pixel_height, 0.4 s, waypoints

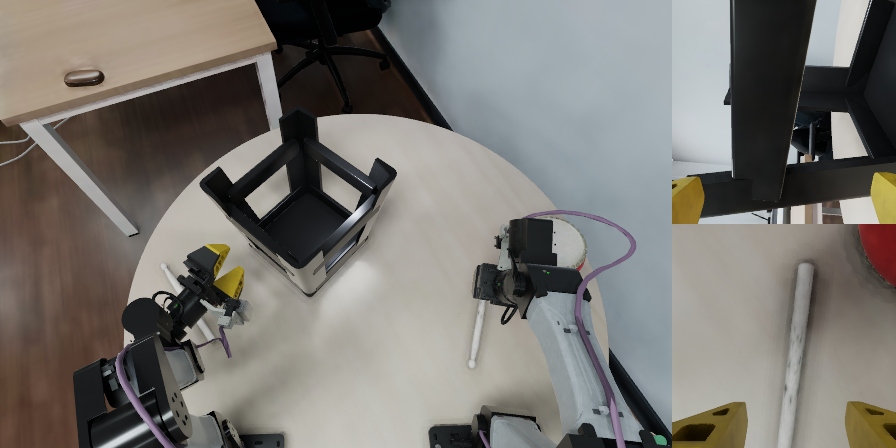R 282 771 304, 8 93 37, 98 0 -19, 44. L -213 728 341, 59 1 81, 12 99 -10, 75. Camera 889, -2 87 50, 100 2 0

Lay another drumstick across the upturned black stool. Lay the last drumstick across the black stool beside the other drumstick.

R496282070517515496499 L211259149469461462486
